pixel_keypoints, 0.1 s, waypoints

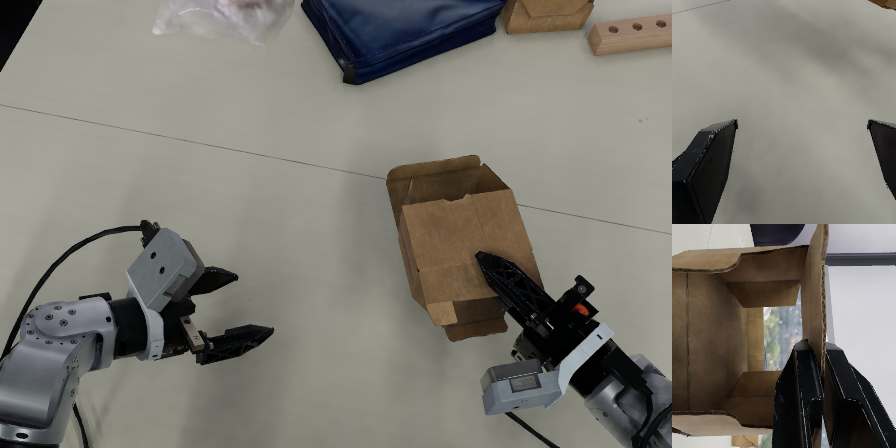R 129 34 576, -64 -67 37, -1 -47 -88, 1. L -87 77 639, 80 -9 59, 52 59 -61, 72. Camera 688, 0 -45 -89

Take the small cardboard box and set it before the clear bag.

R772715476633606452636595457 L287572467432624458411523447
